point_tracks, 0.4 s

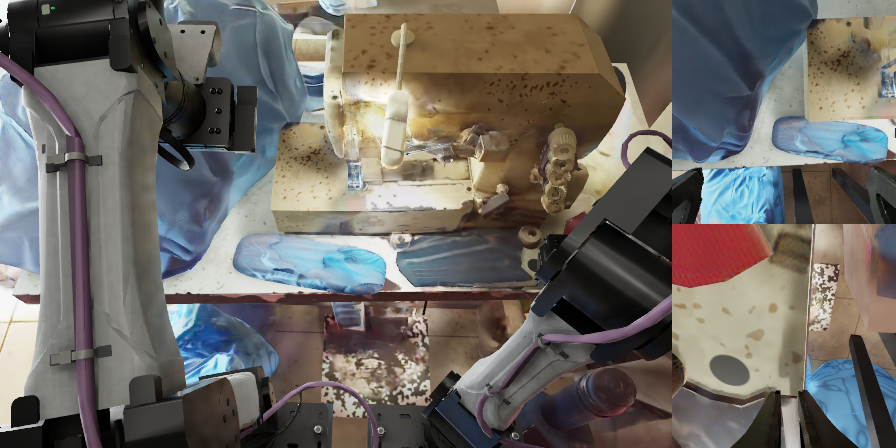R 340 95 744, -10 36 93, 0 93 -36, 9. L -150 -107 521, 3 2 100, 100 3 -3, 90. Camera 714, -2 -52 -85
0: (587.9, 260.8, 0.633)
1: (541.8, 273.3, 0.749)
2: (544.7, 290.5, 0.739)
10: (162.6, 100.1, 0.401)
11: (252.8, 132.5, 0.520)
12: (158.2, 129.8, 0.523)

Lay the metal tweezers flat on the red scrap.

0: (595.3, 253.2, 0.620)
1: (548.7, 269.4, 0.735)
2: (550.7, 281.5, 0.728)
10: (162.5, 100.1, 0.401)
11: (252.8, 132.4, 0.520)
12: (158.2, 129.8, 0.523)
